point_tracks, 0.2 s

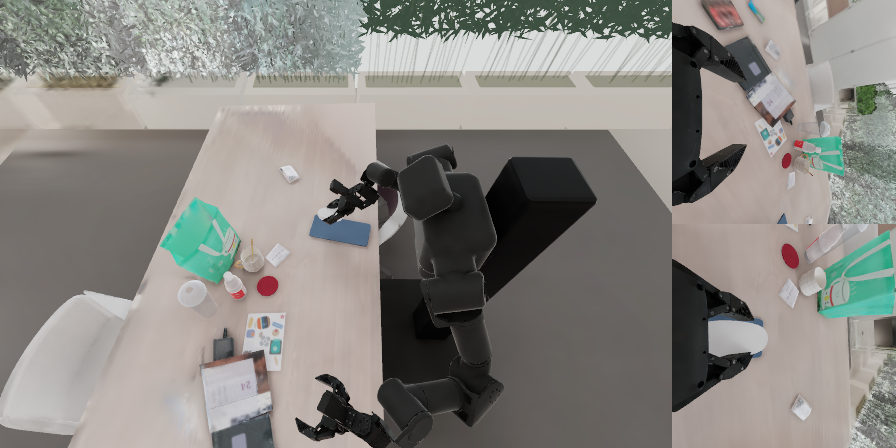R -42 -42 1383, -66 35 66, 14 -81 57, 60. L -92 496 891, -74 3 68, 45 -73 52, 108. Camera 1220, 0 -57 -82
0: (345.0, 204.1, 1.303)
1: (325.2, 221.8, 1.361)
2: (328.1, 207.6, 1.406)
10: (334.6, 412.7, 0.810)
11: (314.8, 374.8, 0.924)
12: (292.3, 420.1, 0.857)

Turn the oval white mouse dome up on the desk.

0: (343.6, 208.3, 1.297)
1: (324.2, 224.0, 1.356)
2: (325.3, 217.4, 1.381)
